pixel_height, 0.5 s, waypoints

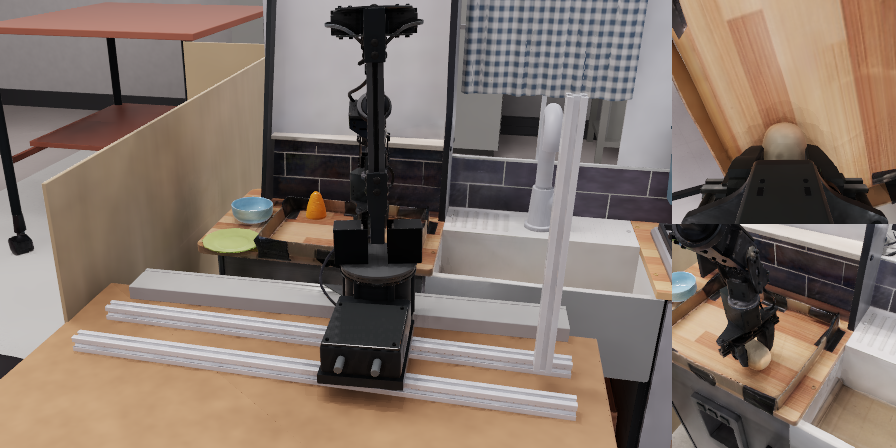R 59 454 1065, 0 100 3, 50 -2 87, 35. Camera 483, 0 38 92, 100 0 0

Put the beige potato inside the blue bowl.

R370209068499499500489
